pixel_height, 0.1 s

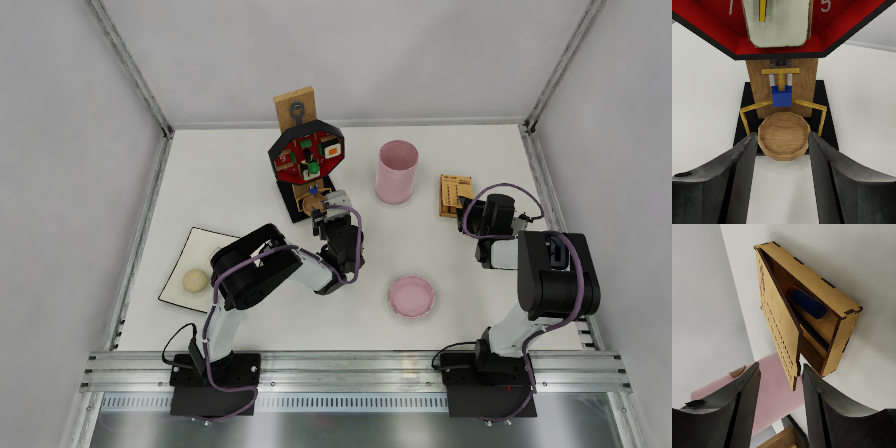R 308 903 562, 11 53 84, -7 85 -53, 31. L -60 844 527, -37 1 93, 93 2 37, 40. Camera 970, -3 87 49, 100 3 0

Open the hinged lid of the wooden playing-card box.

R466196096510500498499 L322207126500500500499
